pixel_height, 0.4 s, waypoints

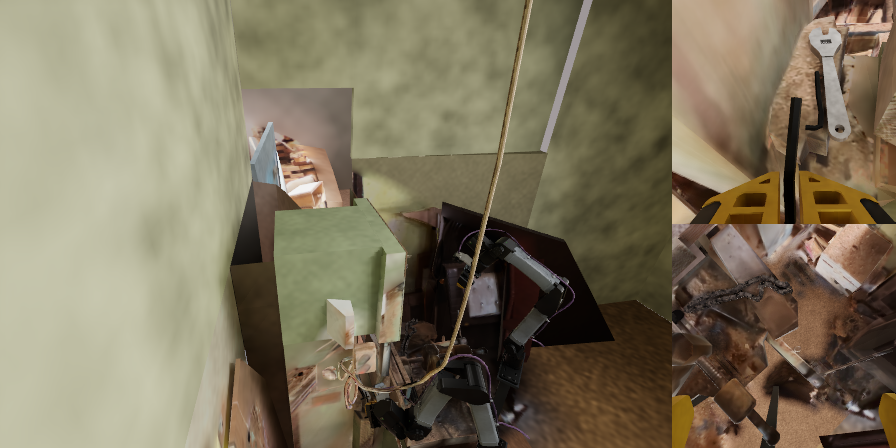R 558 819 1114, -41 86 29, 56 -1 83, 93. L 127 1115 732, -46 48 75, 89 15 44, 5. Camera 1201, 0 44 90, 100 0 0

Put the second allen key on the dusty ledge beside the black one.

R462278382 L364392065499504493495
